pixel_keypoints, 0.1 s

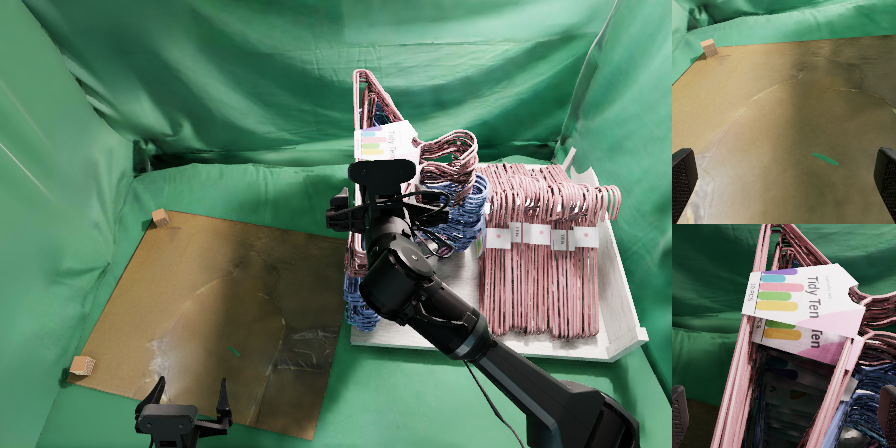R 68 -44 650, 2 -46 89, 100 -5 -4, 100. L -253 286 768, -3 -62 78, 99 6 9, 100. Camera 910, -8 -54 -84

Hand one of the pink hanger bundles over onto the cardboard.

R552517517505462514584455514 L339845496381740494335739501
